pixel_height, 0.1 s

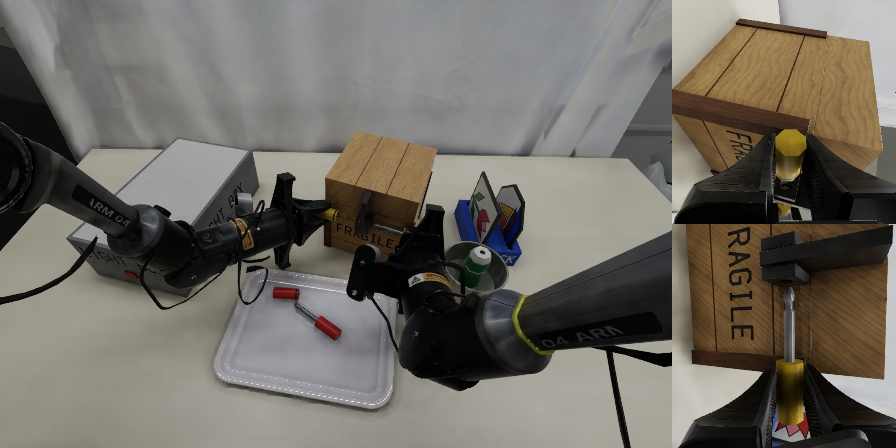R 121 379 324, 9 37 92, 16 -92 36, 17. L -22 383 385, 77 23 60, 10 -97 24, 18. Camera 492, 1 73 68, 100 -1 0

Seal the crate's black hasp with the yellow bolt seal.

R412241111499500499483 L321213108500500500482
